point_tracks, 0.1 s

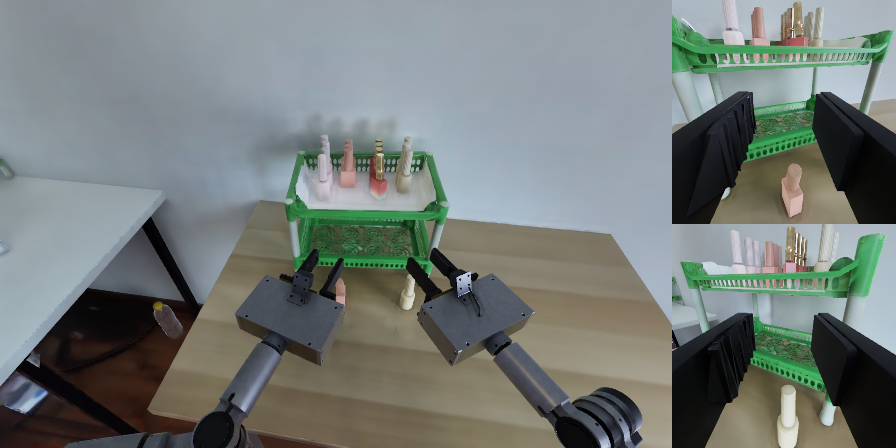R 159 69 572, -42 -60 68, 91 -29 30, 41. L -19 72 577, 41 -60 69, 91 28 -31, 41. Base. Head 0 42. Camera 613, -1 -74 -67
0: (473.1, 316.1, 0.490)
1: (410.9, 268.6, 0.563)
2: (438.9, 257.3, 0.582)
10: (291.8, 316.7, 0.495)
11: (341.1, 269.1, 0.568)
12: (310.7, 258.4, 0.586)
base: (0.000, 0.000, 0.000)
head: (0.000, 0.732)

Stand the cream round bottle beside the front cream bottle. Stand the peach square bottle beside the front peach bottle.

0: (473.7, 319.5, 0.495)
1: (411.5, 272.3, 0.567)
2: (439.3, 260.8, 0.586)
10: (292.8, 321.3, 0.500)
11: (341.6, 273.6, 0.573)
12: (311.3, 262.8, 0.592)
